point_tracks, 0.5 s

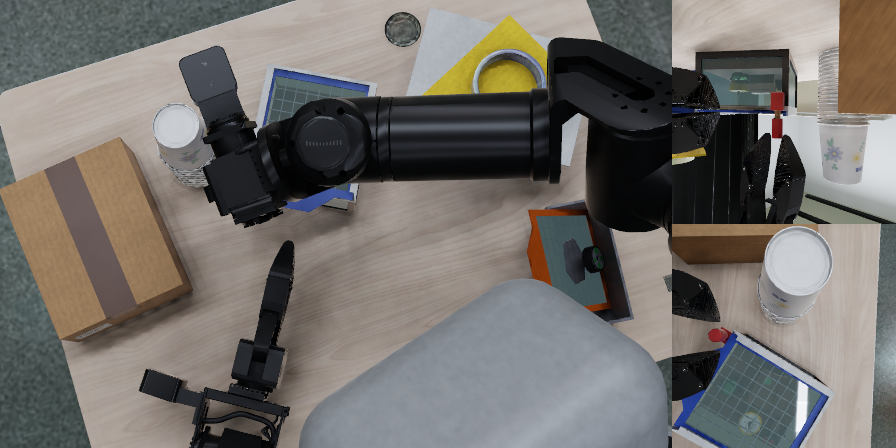R -99 -48 1129, -6 -1 100, 93 -36 5, 29. L -58 32 1157, 22 -96 16, 0 -16 -99, 0. Camera 1233, 0 -16 -99
0: (248.9, 179.4, 1.009)
1: (232.2, 190.4, 1.127)
2: (271.3, 175.6, 1.130)
10: (264.4, 348.6, 1.138)
11: (287.3, 249.7, 1.147)
12: (288.2, 251.9, 1.167)

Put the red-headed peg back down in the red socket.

0: (246.8, 178.7, 0.939)
1: (227.7, 190.4, 1.057)
2: (270.7, 174.4, 1.060)
10: (264.4, 348.4, 1.138)
11: (287.4, 249.6, 1.147)
12: (288.3, 251.8, 1.167)
